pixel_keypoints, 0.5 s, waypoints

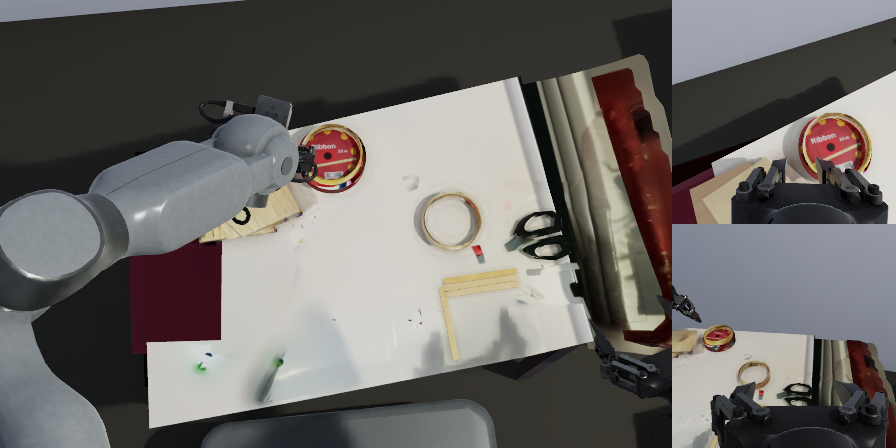R 349 106 1117, -28 -59 76, 94 -34 9, 89. L -65 -107 1368, 10 -13 99, 97 23 -7, 35. Camera 1376, 0 -29 -96

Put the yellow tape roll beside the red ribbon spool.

L455394535482394533451383532
